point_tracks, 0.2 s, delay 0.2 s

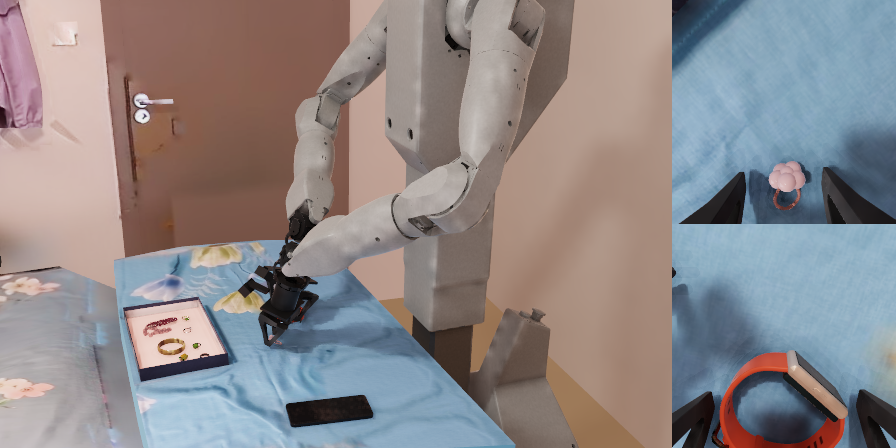R -120 207 1941, -24 96 16, -60 -28 75, 89. L -144 255 1825, -29 86 43, 36 -32 88, 47. Base. Camera 885, 0 -94 -34
0: (298.1, 262.6, 1.922)
1: (299.1, 317.9, 1.900)
2: (274.2, 301.9, 1.982)
10: (286.7, 293.0, 1.774)
11: (278.8, 329.8, 1.854)
12: (266.3, 342.8, 1.796)
base: (0.000, 0.000, 0.000)

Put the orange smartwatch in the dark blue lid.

0: (298.7, 263.6, 1.925)
1: (299.9, 318.9, 1.903)
2: (274.8, 302.7, 1.985)
10: (289.4, 295.2, 1.777)
11: (281.6, 332.1, 1.858)
12: (268.9, 345.1, 1.798)
